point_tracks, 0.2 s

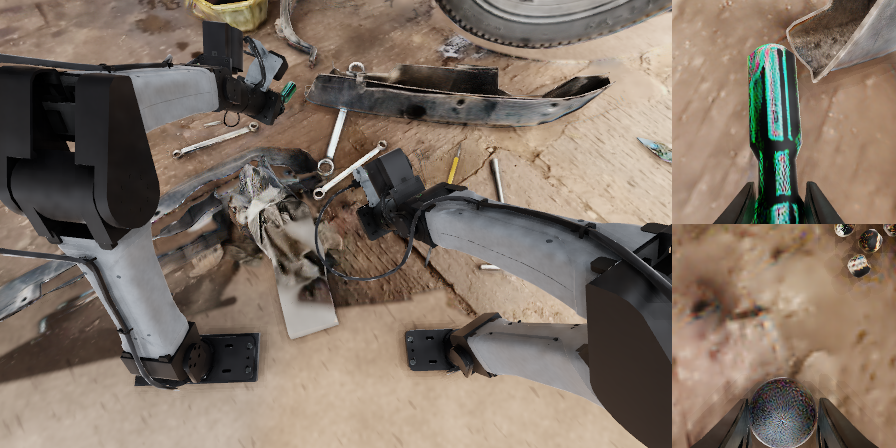R 80 -18 616, -20 -1 98, 88 -44 17, 35. L -140 -274 650, 32 -25 91, 86 48 -17, 25. Camera 598, 2 -33 -94
0: (394.1, 214.2, 0.498)
1: (361.5, 221.1, 0.611)
2: (382.7, 210.3, 0.620)
10: (243.6, 98.1, 0.541)
11: (283.7, 110.1, 0.646)
12: (267.8, 102.3, 0.654)

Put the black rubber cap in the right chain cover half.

0: (394.9, 216.8, 0.504)
1: (365.7, 224.8, 0.618)
2: (382.9, 215.9, 0.625)
10: (235.8, 72.1, 0.471)
11: (279.5, 87.9, 0.578)
12: (266.8, 81.7, 0.583)
